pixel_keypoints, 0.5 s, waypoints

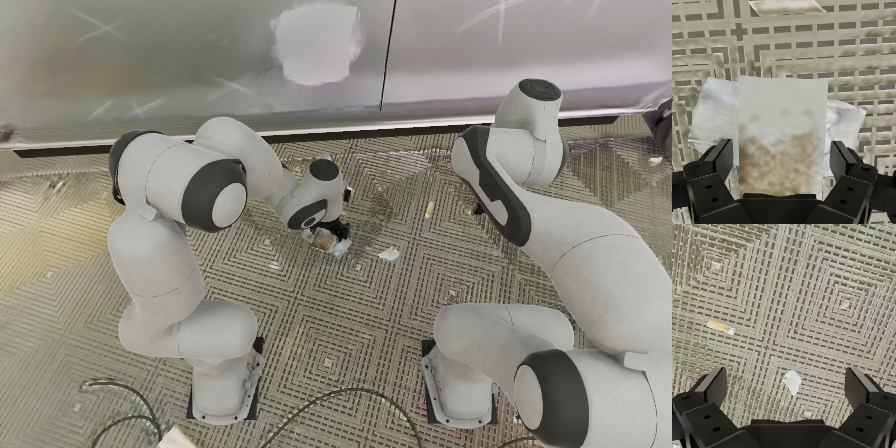R 329 -69 960, -3 47 88, -3 88 -47, 85. L -28 32 1215, -1 48 88, 93 32 -17, 70. Camera 1129, 0 -48 -88

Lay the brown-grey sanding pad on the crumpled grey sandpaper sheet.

L490475457508516459474499462
